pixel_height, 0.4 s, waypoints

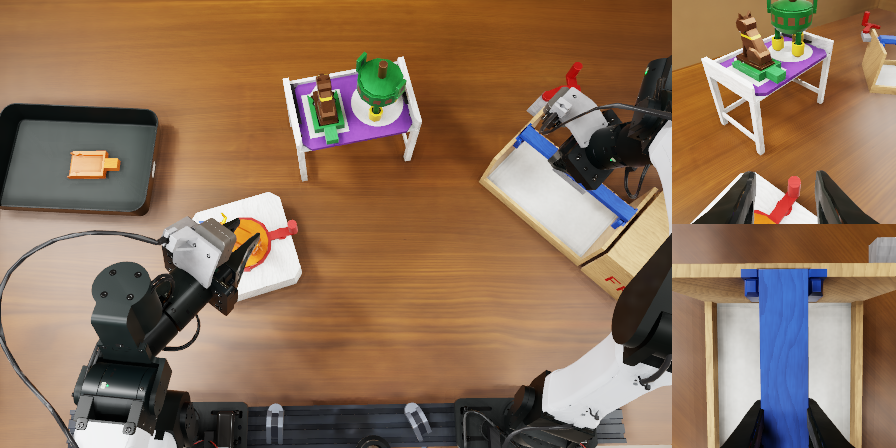R 341 797 359, -28 92 28, 70 0 71, 20. L -121 703 209, 57 30 77, 80 1 -60, 31. Camera 903, 0 95 30, 100 0 0

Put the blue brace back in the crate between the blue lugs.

R557162095499500500488 L243235200500500500499
